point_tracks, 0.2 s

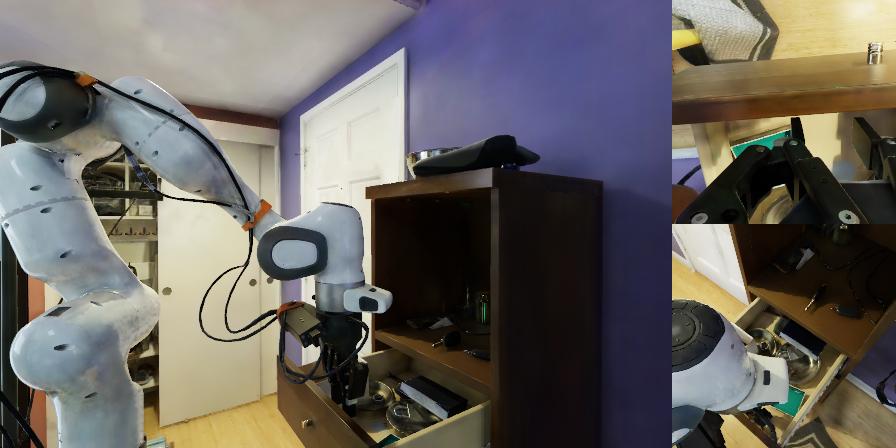R 13 311 567, 3 100 2, -44 0 90, 40. Camera 511, 0 -100 -1
0: (341.2, 334.9, 0.565)
1: (351.9, 412.7, 0.540)
2: (336.0, 395.5, 0.594)

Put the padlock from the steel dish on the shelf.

0: (363.1, 321.4, 0.618)
1: (380.6, 390.9, 0.590)
2: (371.3, 376.0, 0.650)
